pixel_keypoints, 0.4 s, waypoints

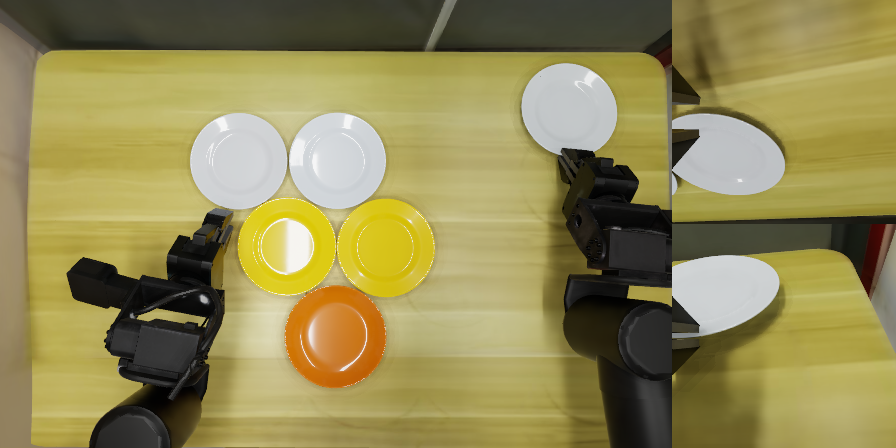R 342 -95 679, 5 -61 79, -8 79 61, 5. L -161 1 656, 12 -59 79, 15 -78 -61, 19. Camera 703, 1 -4 -100

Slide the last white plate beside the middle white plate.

R737505495703419497700437493 L319541429346410415355492463
